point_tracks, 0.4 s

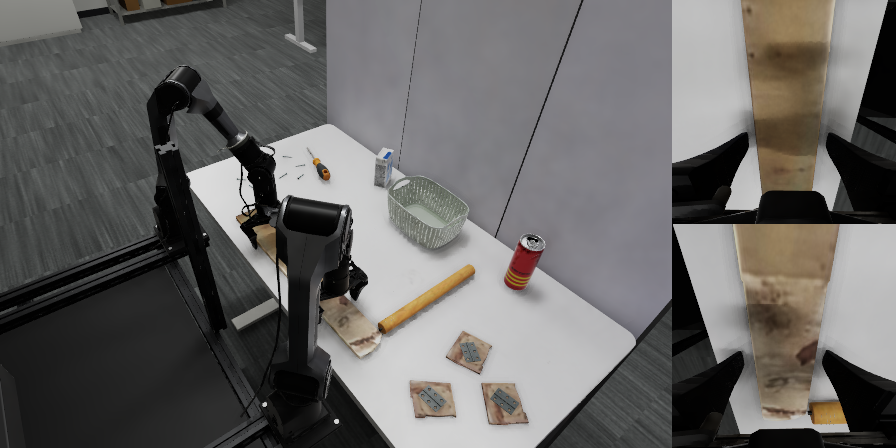R -1 190 1015, 0 74 68, 80 -41 45, 99. L -175 34 1187, 1 75 67, -80 41 -44, 99. Camera 840, 1 -74 -67
0: (335.7, 271.4, 0.934)
1: (314.6, 318.5, 0.988)
2: (355.4, 293.3, 1.042)
10: (266.8, 202.0, 1.108)
11: (252.6, 245.7, 1.161)
12: (290.4, 227.4, 1.214)

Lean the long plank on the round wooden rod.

0: (335.8, 276.3, 0.938)
1: (314.5, 322.9, 0.992)
2: (355.6, 298.3, 1.045)
10: (265.7, 204.9, 1.116)
11: (250.9, 248.0, 1.170)
12: (288.7, 229.8, 1.224)
